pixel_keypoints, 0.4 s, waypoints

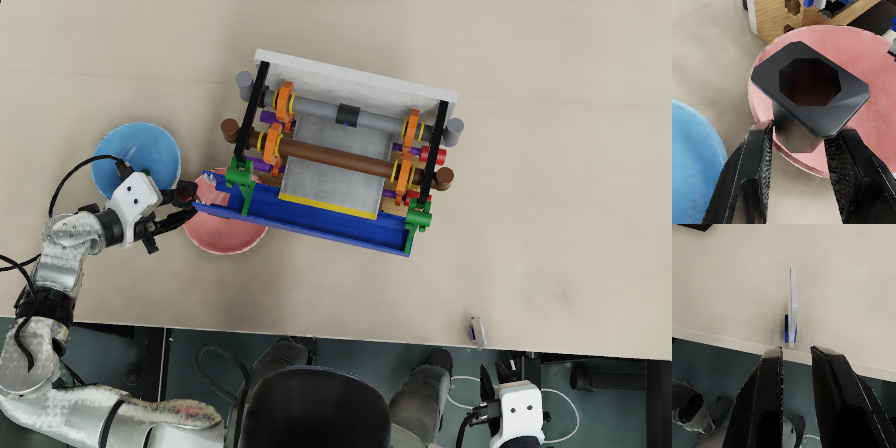R 209 200 855, -14 -70 70, 99 -15 4, 16. L -214 -29 904, 74 -30 60, 54 81 -25, 28. Camera 940, 0 -26 -97

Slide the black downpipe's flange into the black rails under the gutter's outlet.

R683845501638723500667716500 L275503502360479502350451497
